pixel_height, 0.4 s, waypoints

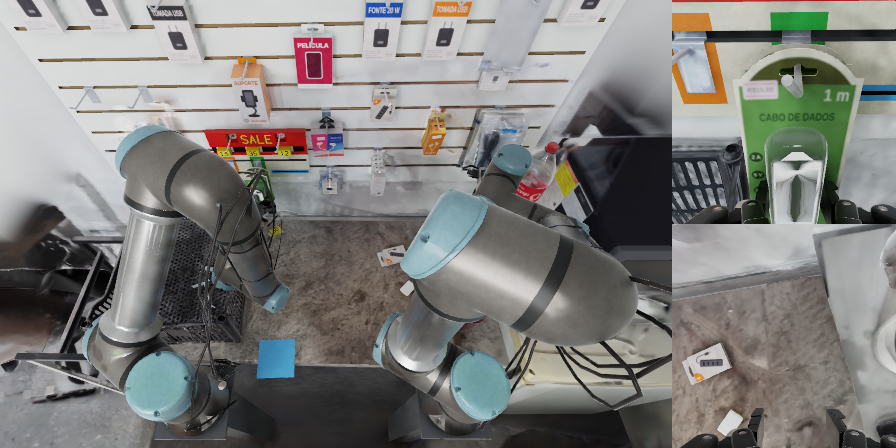R 378 871 568, 1 100 9, 98 0 -18, 52. L -253 934 714, 0 56 83, 100 0 0, 43. Camera 1162, 0 83 55, 100 0 0

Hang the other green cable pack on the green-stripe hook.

R469227292500500500499 L259199226504500499460
